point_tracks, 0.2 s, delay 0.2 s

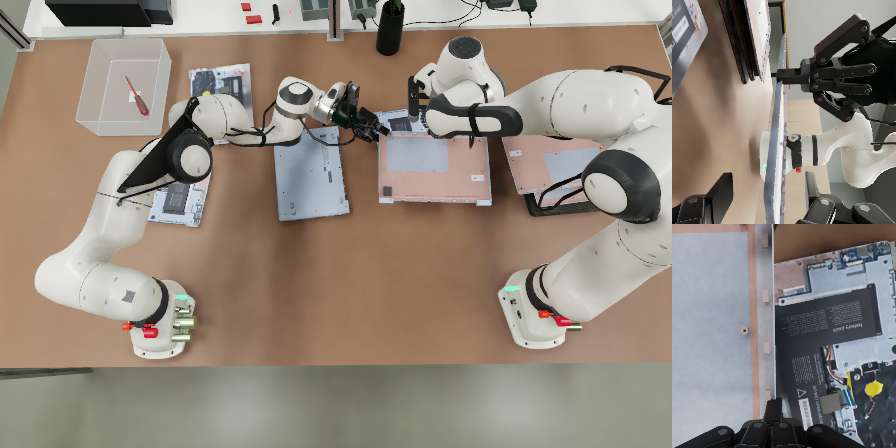R 286 -276 1195, 0 28 96, 3 -96 28, 1. L 147 -262 1204, 85 50 -15, -1 -28 -96, 56. Camera 1221, -1 -31 -95
0: (442.0, 109.0, 1.080)
1: (432.1, 134.7, 1.192)
2: (431.8, 128.3, 1.198)
10: (350.6, 118.2, 1.222)
11: (386.3, 130.3, 1.167)
12: (383.4, 142.7, 1.241)

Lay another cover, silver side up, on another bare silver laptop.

0: (442.0, 109.0, 1.080)
1: (432.1, 134.5, 1.193)
2: (431.9, 128.5, 1.198)
10: (350.2, 118.4, 1.224)
11: (385.8, 131.1, 1.172)
12: (383.2, 142.5, 1.241)
